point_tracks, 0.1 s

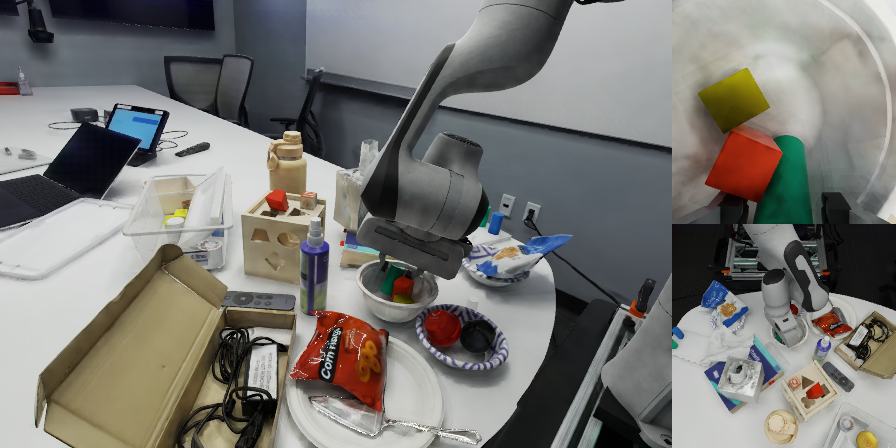R 121 93 736, -28 80 53, -92 -38 10, 41. Camera 459, 6 -89 -44
0: (420.7, 222.3, 0.672)
1: (411.1, 276.8, 0.733)
2: (382.5, 264.8, 0.739)

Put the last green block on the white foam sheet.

0: (420.9, 222.4, 0.672)
1: (411.4, 276.8, 0.733)
2: (382.8, 264.9, 0.739)
